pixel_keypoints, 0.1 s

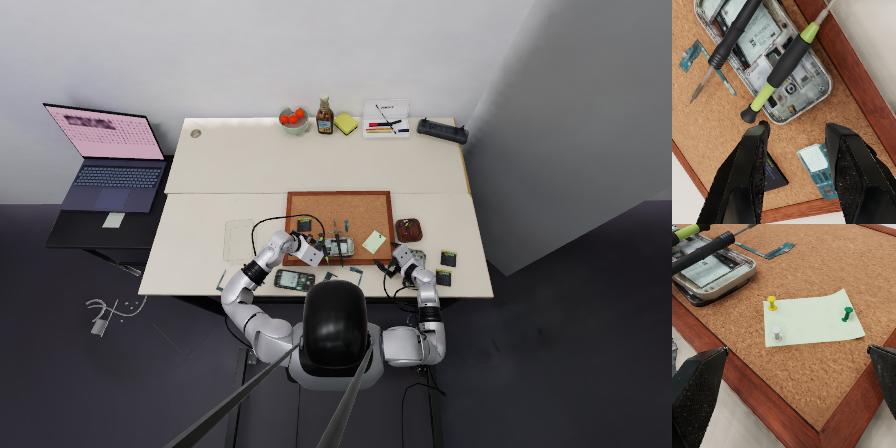R 166 98 1017, -63 -44 64, 72 -63 29, 82. L -82 76 983, 39 16 91, -52 85 7, 32. Camera 1002, -1 -44 -90

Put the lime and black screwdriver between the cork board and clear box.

L464525500473540503481526505
